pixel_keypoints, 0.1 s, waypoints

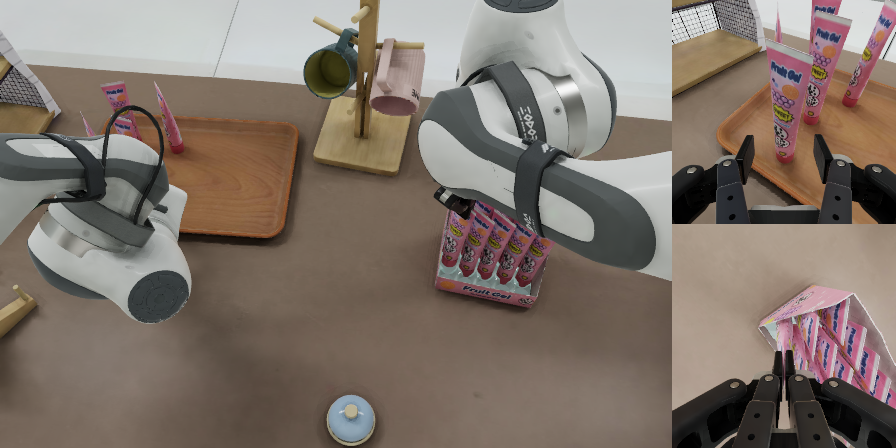R 179 -21 843, 1 56 83, 74 -56 37, 5. L -338 -40 967, -41 -35 84, 88 -39 26, 57. Camera 851, -1 -57 -82

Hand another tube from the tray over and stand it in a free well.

R641396507622485508632473506 L298493534314442532266470532
